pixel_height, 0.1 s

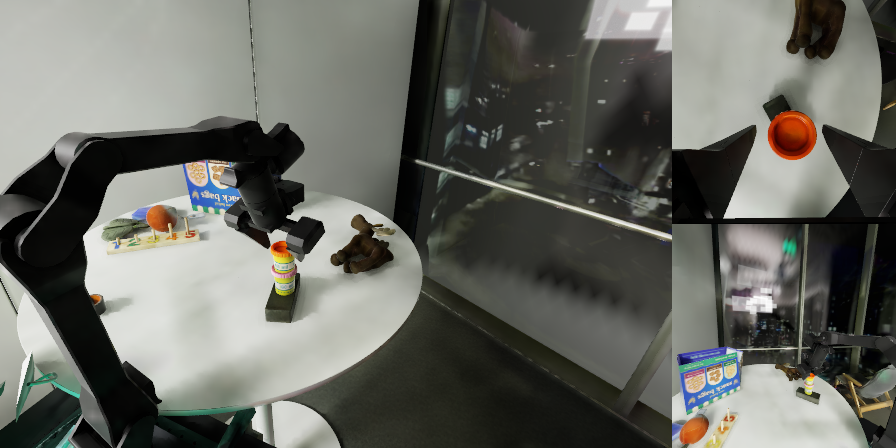R -89 328 544, 19 93 32, 86 0 -52, 78. Camera 452, 2 44 90, 100 -4 0

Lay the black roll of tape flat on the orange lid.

R281239148500499500501
